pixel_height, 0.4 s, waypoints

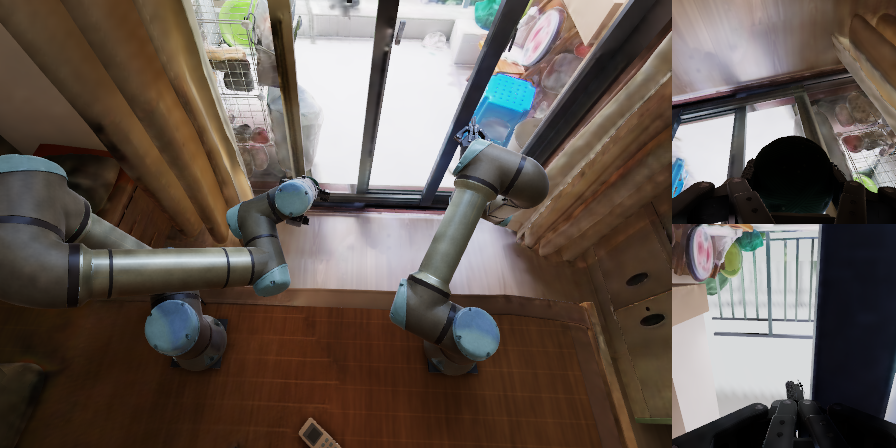R 518 935 944, 16 -25 95, -99 0 16, 0. L -71 859 590, 3 78 63, -97 -13 21, 62. Camera 1057, 1 88 48, 100 -2 0

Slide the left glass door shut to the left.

R445120125500499500500 L310227201479535512460
